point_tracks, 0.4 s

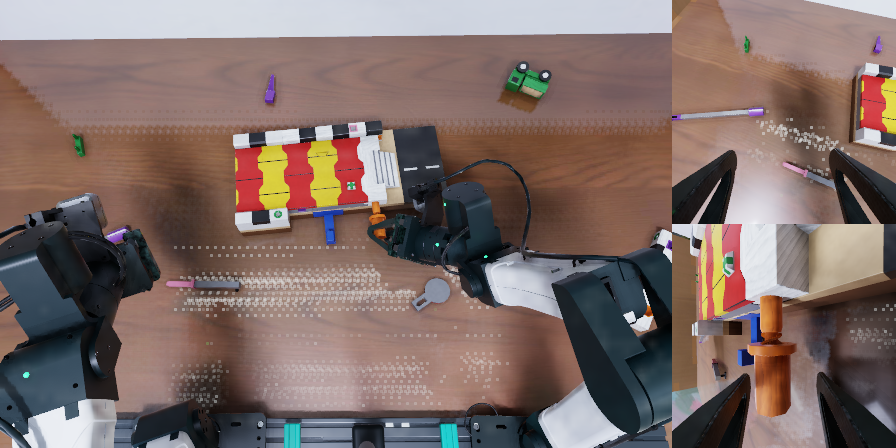R 77 19 804, -73 -12 67, 64 21 74, 47. L -292 29 618, -24 -40 89, 94 -31 11, 68. Camera 794, -2 -35 -93
0: (443.0, 245.5, 0.723)
1: (369.4, 231.1, 0.779)
2: (391.9, 238.6, 0.829)
10: (92.8, 295.0, 0.512)
11: (146.1, 235.9, 0.623)
12: (79.6, 257.1, 0.613)

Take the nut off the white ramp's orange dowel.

0: (441.2, 242.3, 0.721)
1: (367.2, 227.8, 0.776)
2: (388.9, 235.7, 0.825)
10: (92.7, 295.1, 0.512)
11: (146.1, 236.0, 0.623)
12: (79.7, 257.2, 0.613)
